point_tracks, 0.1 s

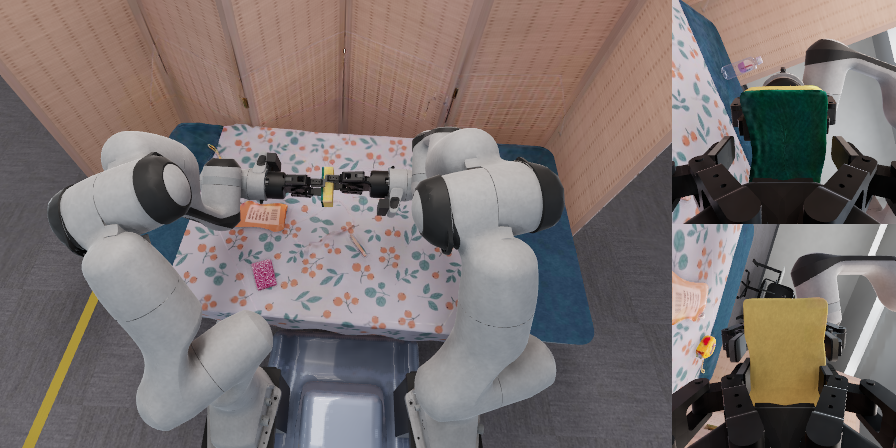R -13 -114 1087, -100 -4 3, -2 -20 -98, 53. L -33 -99 1085, 100 5 -3, -2 -18 -98, 85. Camera 1105, 0 -51 -86
0: (374.9, 184.2, 1.083)
1: (331.5, 186.4, 1.122)
2: (330.7, 178.3, 1.051)
10: (280.4, 185.6, 1.089)
11: (322.8, 182.4, 1.033)
12: (324.9, 192.8, 1.136)

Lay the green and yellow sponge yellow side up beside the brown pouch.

0: (376.0, 183.0, 1.084)
1: (332.5, 183.4, 1.112)
2: (332.1, 177.9, 1.063)
10: (271.7, 186.0, 1.089)
11: (313.9, 182.5, 1.035)
12: (316.4, 193.2, 1.138)
